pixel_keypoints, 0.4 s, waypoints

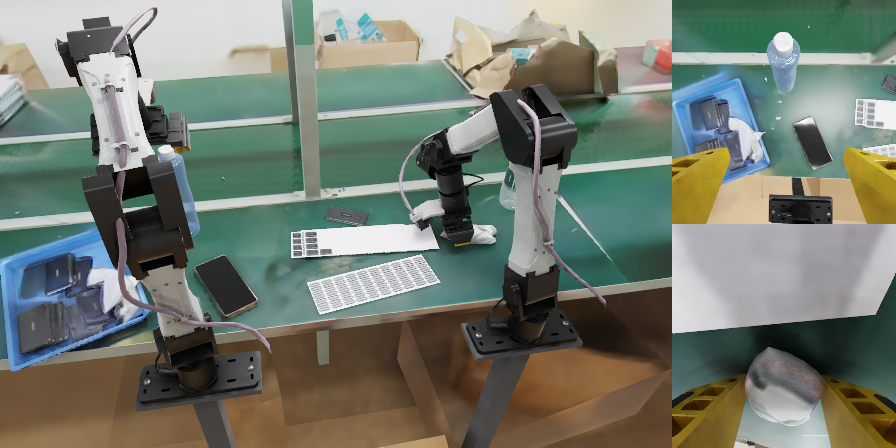R 291 21 1129, 27 74 61, 2 -64 77, 57. L -330 -130 835, -9 38 92, 98 -12 14, 94. Camera 754, 0 -77 -64

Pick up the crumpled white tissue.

R617438483625513485621486480 L292329500
